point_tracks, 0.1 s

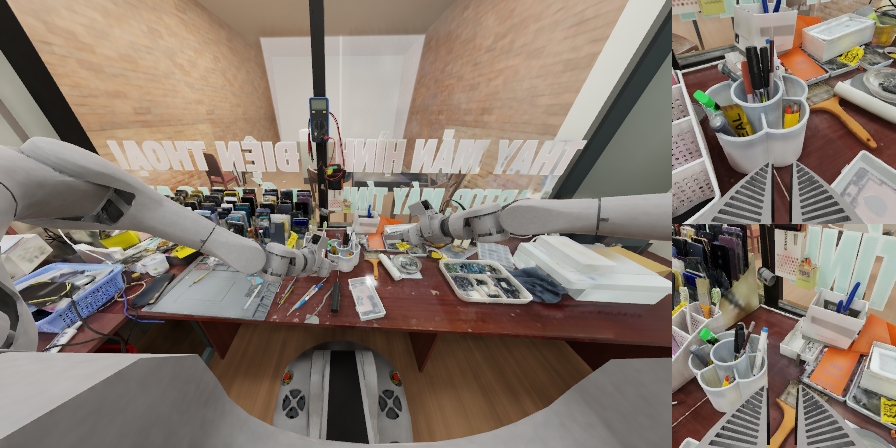R 210 47 739, -42 16 89, 86 -26 45, 26. L -6 160 757, 42 21 89, 85 27 -46, 15. Base. Camera 618, 0 -86 -50
0: (413.4, 232.3, 0.632)
1: (385.1, 237.5, 0.729)
2: (393.5, 234.2, 0.749)
10: (319.8, 263.0, 0.651)
11: (338.3, 265.3, 0.749)
12: (330.9, 262.1, 0.765)
base: (0.000, 0.000, 0.000)

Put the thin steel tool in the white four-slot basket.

0: (413.4, 232.3, 0.631)
1: (385.0, 237.5, 0.728)
2: (393.6, 234.1, 0.749)
10: (317.3, 262.0, 0.658)
11: (334.8, 268.4, 0.753)
12: (327.7, 265.1, 0.770)
